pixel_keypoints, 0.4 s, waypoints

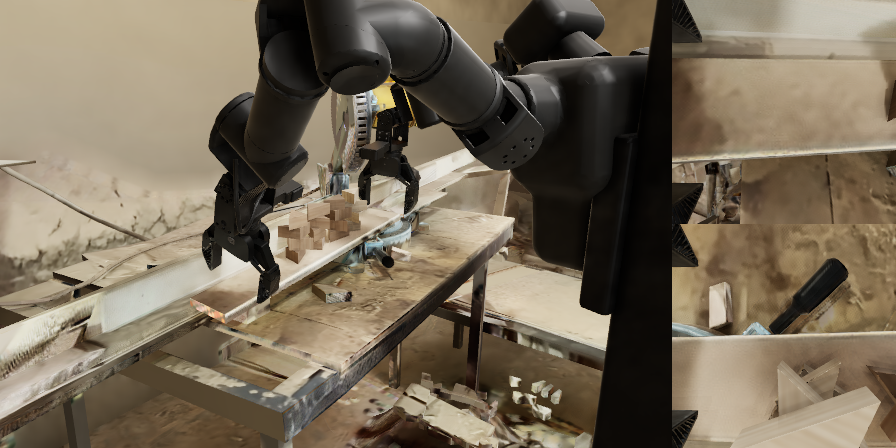R 120 -21 1478, -4 95 32, -85 -20 48, 108. L -175 117 1050, -16 75 64, 80 48 -36, 108. Camera 516, 0 -96 -29

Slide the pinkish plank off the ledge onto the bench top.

R550419499571496497523481500 L400547523423646522371592520
